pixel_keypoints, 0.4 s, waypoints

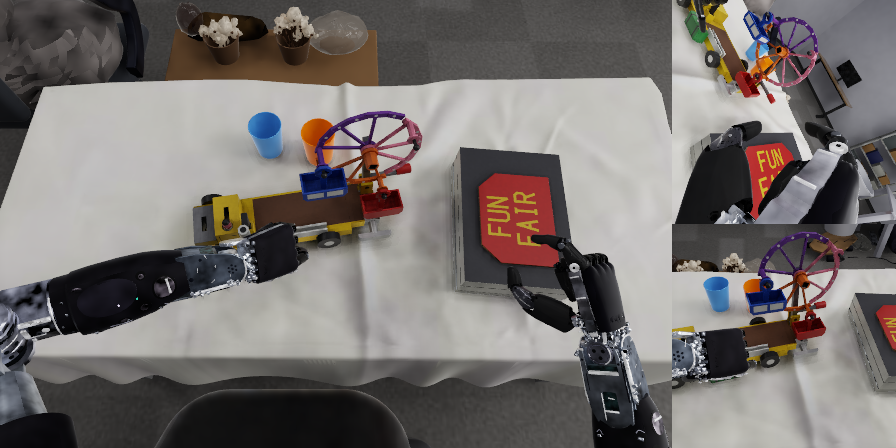R 257 44 608, -60 -60 52, 37 -79 -49, 46, tips 28 7 146, 17 74 142, 2 26 75, -14 30 76, -32 34 79. L -105 51 758, -5 -3 100, 99 -16 5, 82, tips -16 -4 142, -7 99 136, 6 33 70, 22 35 69, 39 39 69. Camera 772, 0 -42 -91

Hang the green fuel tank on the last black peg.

R770643500675577502705518498t500500500i500500500m500500500 L436553557470531550409546545t500500500i500500500
